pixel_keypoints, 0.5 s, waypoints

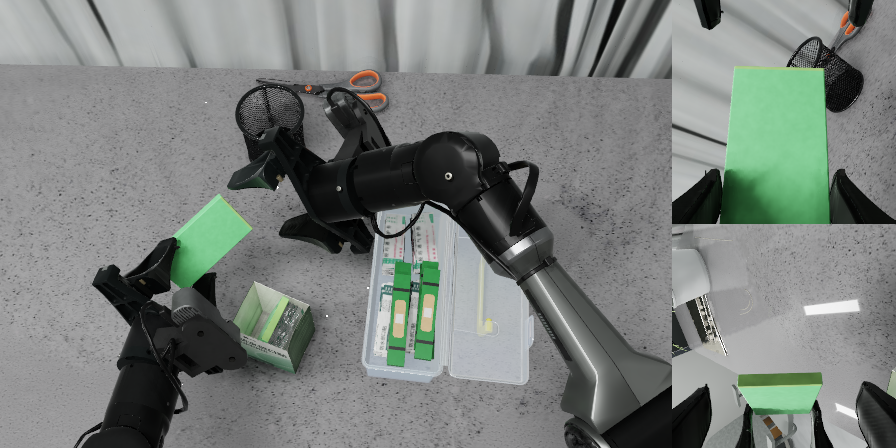R -71 -21 737, -79 12 60, 54 61 58, 75. L -156 44 740, 16 -76 63, 53 61 59, 55. Camera 859, -2 -45 -89

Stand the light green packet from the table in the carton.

R486461527369440522428525525 L314715500372591498329534503
